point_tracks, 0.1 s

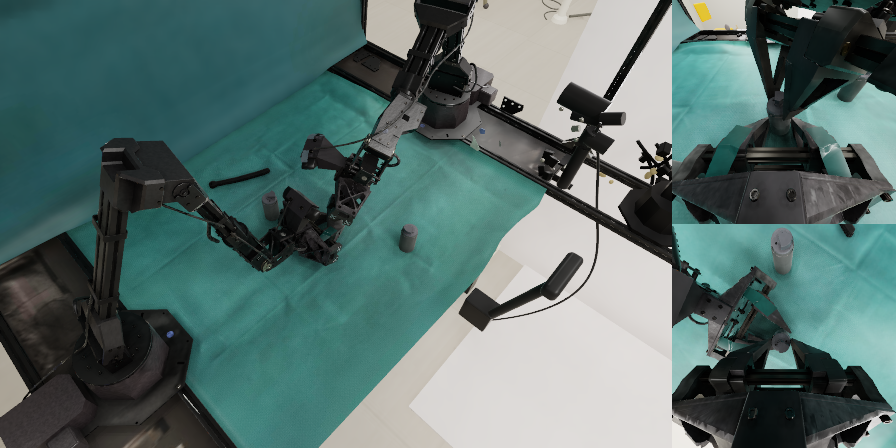R -1 -29 917, -37 49 79, 22 -78 59, 34. L -6 -3 947, 67 -31 67, 70 57 -43, 33. Camera 775, 0 -60 -80
0: (358.7, 177.8, 0.823)
1: (332.5, 220.1, 0.901)
2: (338.1, 200.8, 0.933)
10: (293.0, 241.0, 0.866)
11: (341.9, 229.4, 0.935)
12: (325.0, 215.6, 0.958)

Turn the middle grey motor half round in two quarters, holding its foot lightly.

0: (358.8, 172.9, 0.828)
1: (334.6, 217.2, 0.903)
2: (335.6, 200.7, 0.931)
10: (293.4, 242.0, 0.866)
11: (342.0, 230.0, 0.935)
12: (325.7, 216.7, 0.957)
